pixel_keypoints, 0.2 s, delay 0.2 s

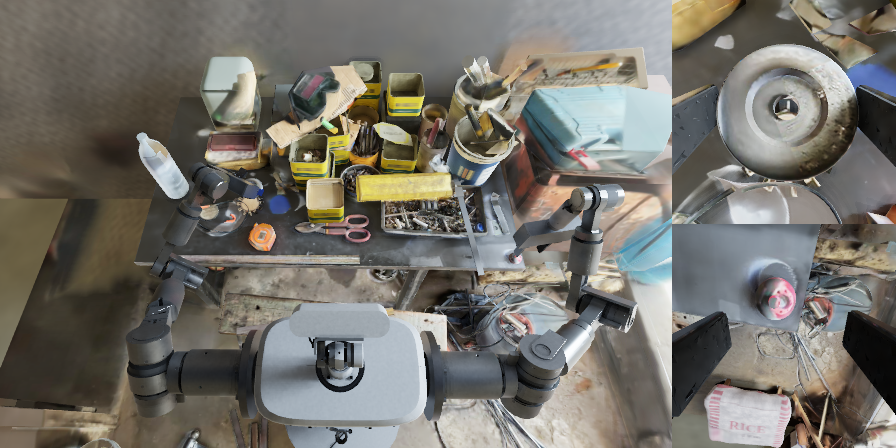R 624 85 1250, 2 47 88, 99 -15 6, 70. L -310 -134 1397, 26 4 97, 87 43 -25, 84. Camera 1235, -1 -47 -88

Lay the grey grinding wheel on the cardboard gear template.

R708514500679543500703536500 L400444515424456518409445510
